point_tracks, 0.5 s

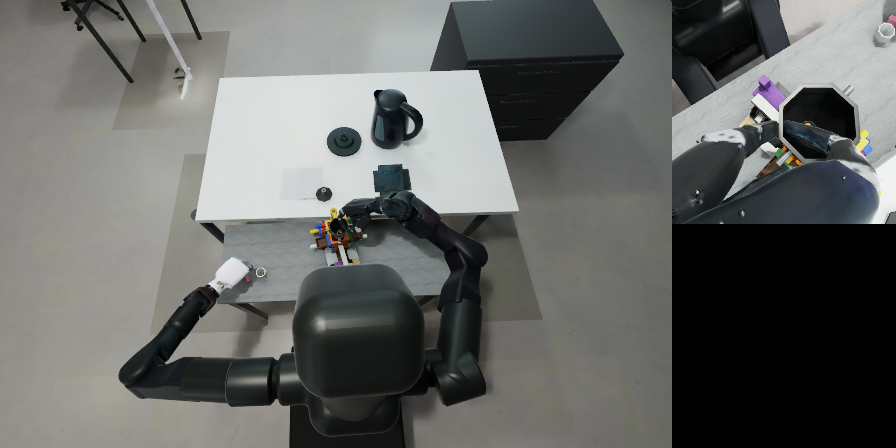R 33 22 999, -28 76 59, -85 -48 21, 1, tips 0 105 163, -1 133 177, -10 98 117, -31 99 119, -48 100 120. L -342 188 1157, -8 13 99, 73 -66 14, 41, tips -7 106 159, -6 171 168, 8 110 110, 33 113 109, 41 114 111. Camera 1092, -2 -40 -92
0: (358.1, 201.1, 0.928)
1: (349.1, 232.3, 0.997)
2: (343.5, 229.1, 1.001)
3: (0.000, 0.105, 0.163)
4: (-0.001, 0.133, 0.177)
5: (-0.010, 0.098, 0.117)
6: (-0.031, 0.099, 0.119)
7: (-0.048, 0.100, 0.120)
10: (237.4, 275.1, 1.038)
11: (251.3, 268.4, 1.161)
12: (238.8, 279.5, 1.152)
13: (-0.007, 0.106, 0.159)
14: (-0.006, 0.171, 0.168)
15: (0.008, 0.110, 0.110)
16: (0.033, 0.113, 0.109)
17: (0.041, 0.114, 0.111)

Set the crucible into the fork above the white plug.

0: (358.6, 201.0, 0.929)
1: (349.4, 232.0, 0.998)
2: (344.2, 229.0, 1.002)
10: (240.1, 275.9, 1.044)
11: (251.4, 269.0, 1.167)
12: (238.7, 278.6, 1.157)
